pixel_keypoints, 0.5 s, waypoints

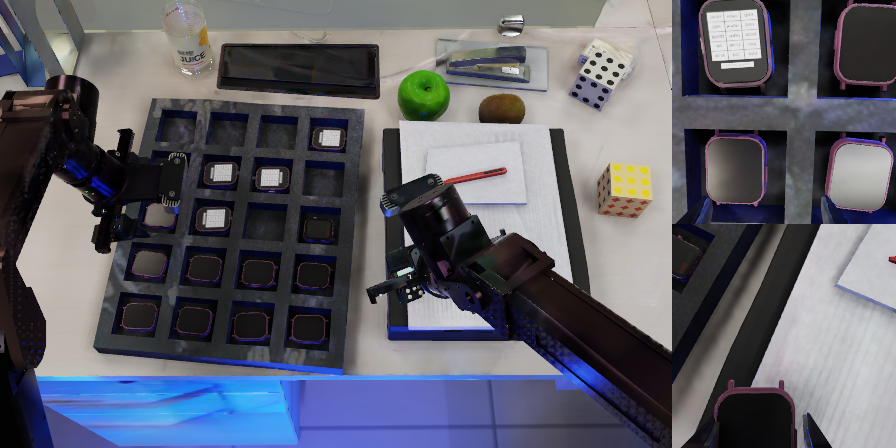R 105 46 867, -15 -4 99, 92 -36 13, 38. L -259 -13 955, 31 40 86, -7 91 -40, 50. Camera 914, -1 -45 -90

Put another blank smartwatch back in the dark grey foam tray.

R562512532510535519536496524 L251432489304527489313452490
